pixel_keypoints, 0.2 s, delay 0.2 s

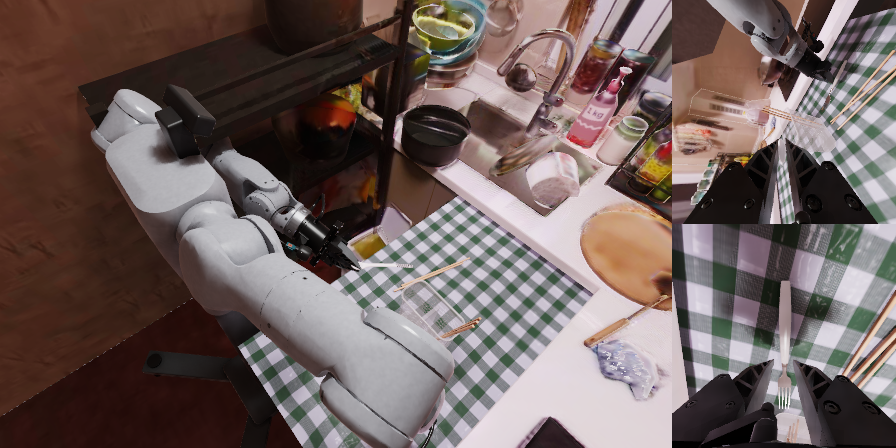R 153 420 850, 11 49 86, -81 -46 37, 23. L 49 95 835, 81 58 -7, -41 65 64, 8. Camera 966, 0 -61 -79

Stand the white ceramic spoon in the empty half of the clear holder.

R567769502573784501554763503 L479517500520566497523558503
